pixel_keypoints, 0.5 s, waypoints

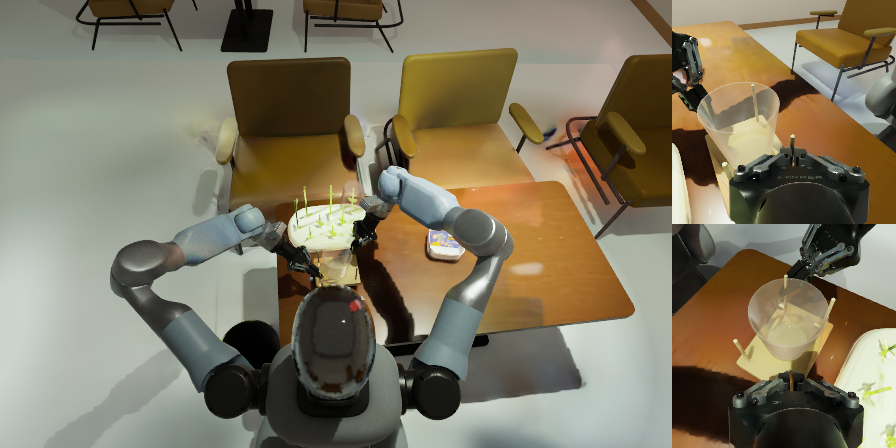R 53 97 1312, -41 74 54, -61 -66 44, 5. L -49 170 1260, 72 61 33, -39 75 -53, 5. Camera 1234, 1 -56 -83

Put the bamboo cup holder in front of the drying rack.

R531503512518543514515539510 L458544513484579515486573511
